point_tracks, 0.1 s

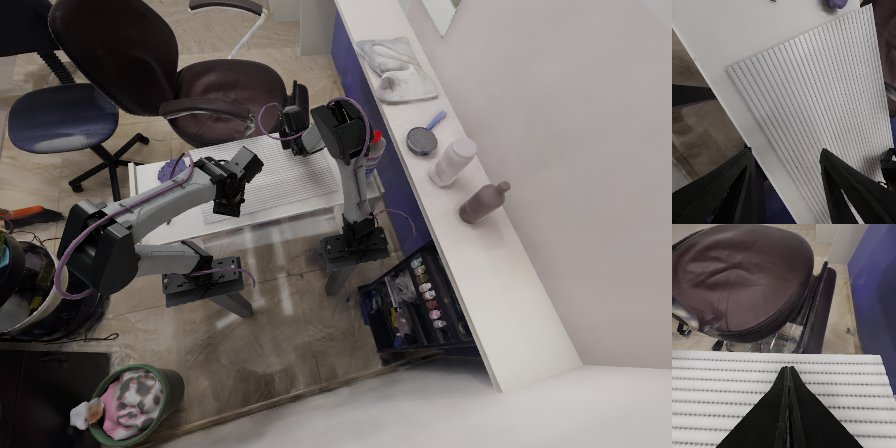R -168 -331 1071, -34 -42 84, 93 -29 23, 0. L -304 -75 845, -31 4 95, 16 -98 9, 59. Camera 888, 12 -39 -91
0: (297.6, 139.2, 0.969)
1: (287.5, 134.2, 1.068)
2: (292.8, 133.0, 1.073)
10: (229.2, 192.0, 0.731)
11: (233.4, 184.6, 0.848)
12: (228.3, 211.3, 0.841)

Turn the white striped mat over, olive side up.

0: (297.3, 139.9, 0.975)
1: (287.0, 134.2, 1.073)
2: (292.3, 133.0, 1.078)
10: (229.2, 192.0, 0.731)
11: (233.4, 184.4, 0.848)
12: (228.2, 211.5, 0.841)
